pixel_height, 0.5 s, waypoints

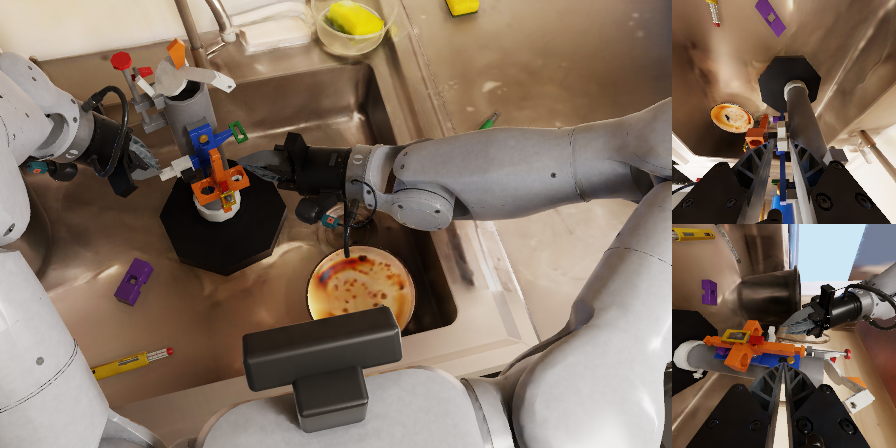R -121 807 486, -95 18 25, -18 -98 2, 0. L -245 827 497, 44 87 22, -44 0 90, 18. Camera 1115, 0 90 44, 100 0 0

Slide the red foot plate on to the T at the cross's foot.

R254146352501500500541 L145152322499499500501
